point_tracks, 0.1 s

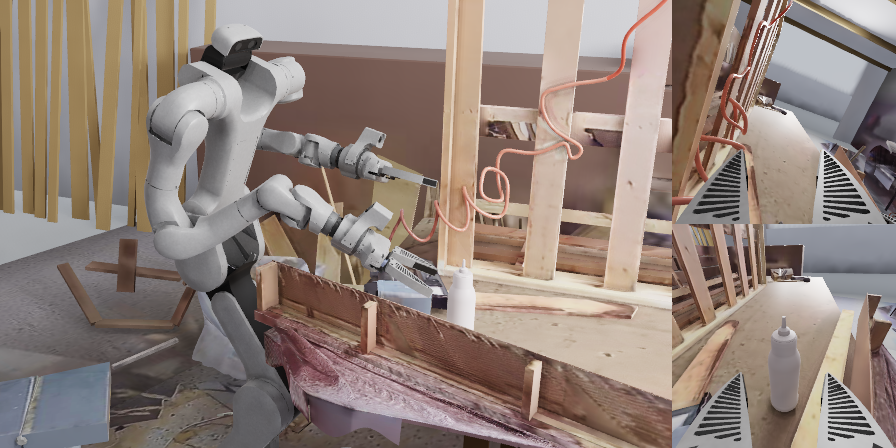R 210 128 1738, 86 50 -1, -21 34 -92, 103. L 227 -109 1965, 86 28 -43, -44 -5 -90, 96. Base. Camera 877, 0 -94 -34
0: (383.4, 253.9, 1.739)
1: (432.0, 270.0, 1.795)
2: (426.7, 292.2, 1.682)
10: (383.7, 169.4, 2.016)
11: (417.7, 178.9, 1.913)
12: (432.8, 183.3, 2.017)
base: (0.000, 0.000, 0.000)

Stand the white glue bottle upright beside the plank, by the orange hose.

0: (386.5, 255.7, 1.741)
1: (434.9, 271.7, 1.797)
2: (430.0, 294.1, 1.684)
10: (383.7, 169.4, 2.016)
11: (417.7, 178.9, 1.912)
12: (432.9, 183.3, 2.017)
